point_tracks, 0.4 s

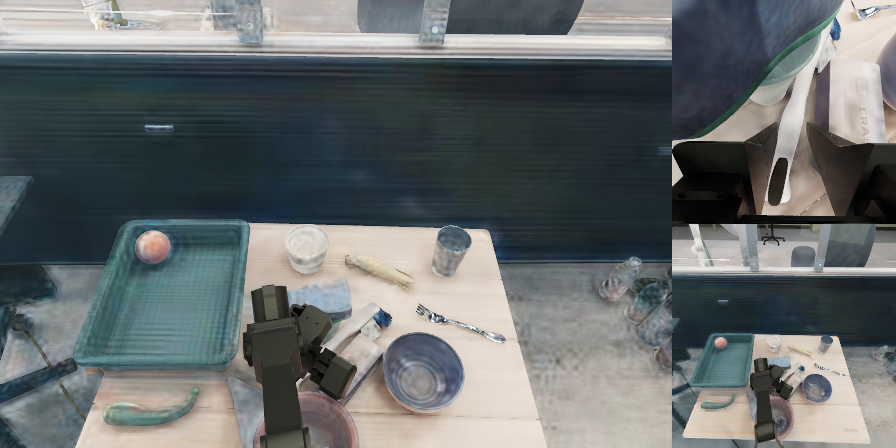R -34 248 852, 32 28 90, 83 37 -41, 32. Camera 828, 2 -67 -74
0: (291.2, 356.1, 0.743)
1: (306.5, 350.7, 0.863)
2: (329.4, 364.7, 0.841)

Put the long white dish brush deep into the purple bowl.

0: (295.1, 358.3, 0.742)
1: (310.8, 353.2, 0.860)
2: (332.0, 366.1, 0.840)
